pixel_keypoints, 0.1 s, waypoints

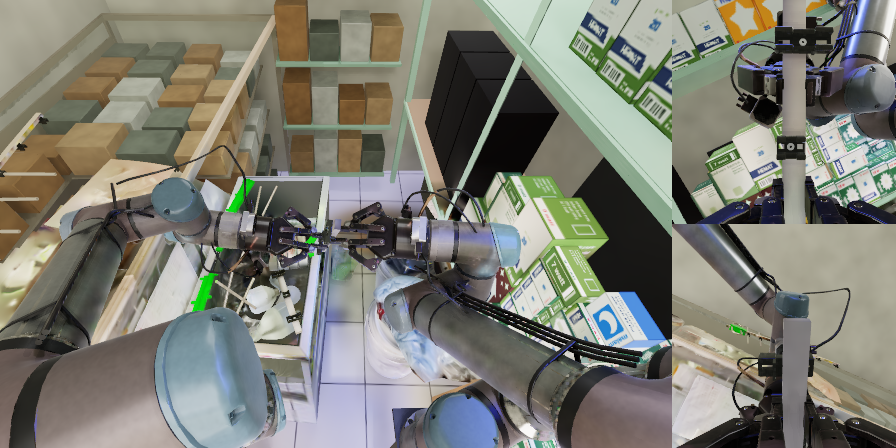R 0 20 644, -98 -6 20, 10 -96 25, 19. L -29 39 724, 98 13 12, -10 96 -26, 18. Camera 894, 1 -66 -75

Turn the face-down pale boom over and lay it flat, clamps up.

R565521496501540493504491503 L429514495484531499485518492
